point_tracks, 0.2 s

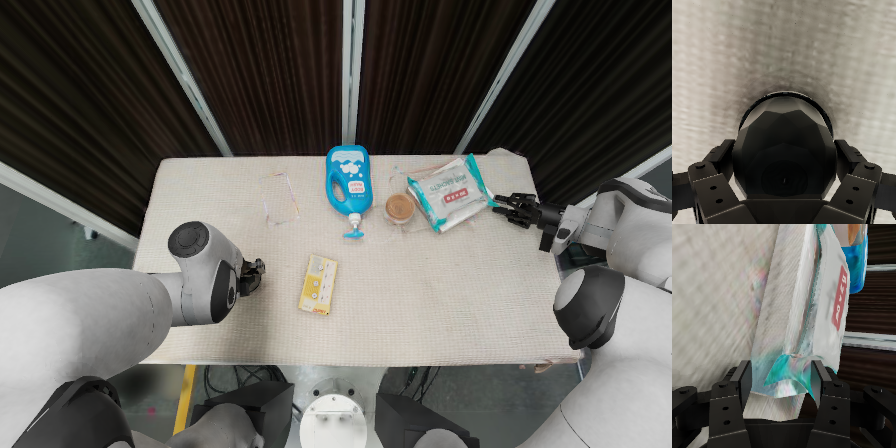R 470 -55 955, -76 -30 57, -35 -55 -76, 44. L -243 135 866, 1 34 94, -98 17 -5, 69. Camera 908, 0 -37 -93
0: (546.4, 216.8, 0.886)
1: (499.2, 211.2, 0.979)
2: (499.7, 198.0, 0.931)
10: (228.1, 265.8, 0.753)
11: (225.7, 278.9, 0.864)
12: (259.8, 272.7, 0.869)

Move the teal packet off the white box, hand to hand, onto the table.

0: (546.8, 216.9, 0.885)
1: (499.5, 211.2, 0.977)
2: (500.0, 197.9, 0.929)
10: (229.4, 264.9, 0.763)
11: (233.4, 277.9, 0.873)
12: (252.3, 274.5, 0.876)
